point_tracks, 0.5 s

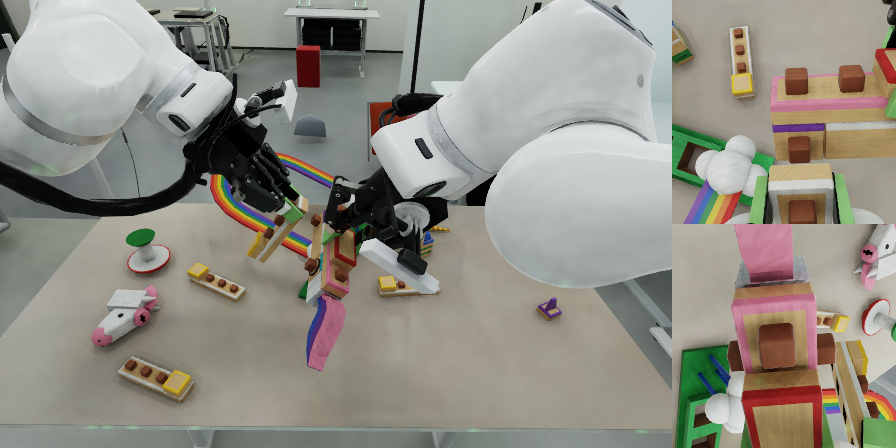R 4 22 484, -57 48 66, -81 -46 -37, 32. L -64 -24 524, 63 61 48, 0 62 -79, 31. Camera 584, 2 -79 -61
0: (400.5, 193.0, 0.404)
1: (354.1, 248.7, 0.493)
2: (323.3, 231.7, 0.474)
10: (229.3, 149.6, 0.466)
11: (290.4, 218.5, 0.504)
12: (293.9, 198.0, 0.544)

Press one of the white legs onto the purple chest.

0: (400.4, 192.9, 0.404)
1: (345.1, 243.7, 0.487)
2: (332.7, 236.9, 0.480)
10: (240.7, 157.1, 0.474)
11: (301.2, 217.8, 0.523)
12: (302.4, 209.8, 0.539)
